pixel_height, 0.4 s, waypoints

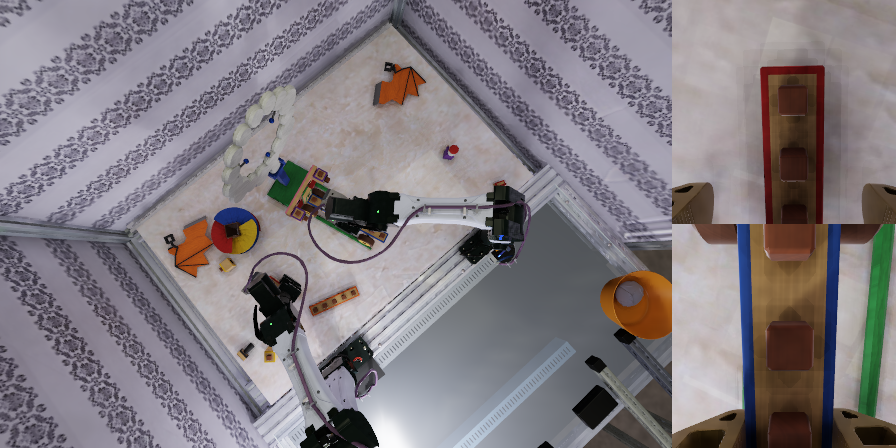R 20 865 114, -30 95 7, 46 8 88, 31. L -176 890 -107, -23 96 15, 58 1 82, 65. Camera 950, -1 99 11, 100 1 0

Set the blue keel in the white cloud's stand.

R349216071504502492469 L280293060500500500501
